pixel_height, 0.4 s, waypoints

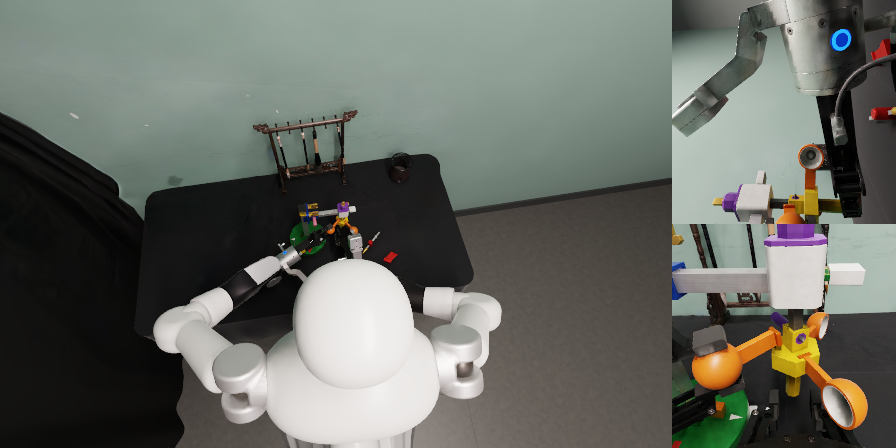R 4 1181 536, -26 19 95, 97 7 25, 29. L -46 1119 514, 82 -8 57, 5 100 7, 31. Camera 1267, -2 90 43, 100 2 0

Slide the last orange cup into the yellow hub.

R342226082499500501501 L329230149500500500469
